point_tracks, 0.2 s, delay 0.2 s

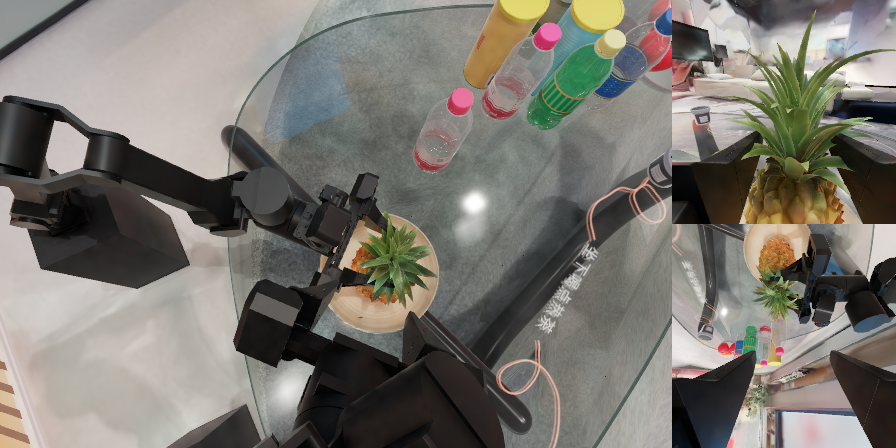R 31 73 421, 21 -42 88, -92 -38 4, 69. L 78 51 622, 92 38 -10, -40 89 -21, 57. Camera 776, 0 -22 -98
0: (344.7, 409.3, 0.315)
1: (417.5, 325.6, 0.419)
2: (325.2, 286.9, 0.423)
10: (311.9, 227.3, 0.634)
11: (383.8, 289.3, 0.614)
12: (405.5, 236.0, 0.631)

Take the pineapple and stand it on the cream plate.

0: (344.6, 409.3, 0.315)
1: (417.9, 325.9, 0.419)
2: (324.9, 286.8, 0.423)
10: (263.0, 210.0, 0.629)
11: (334.9, 273.3, 0.609)
12: (359.1, 209.7, 0.628)
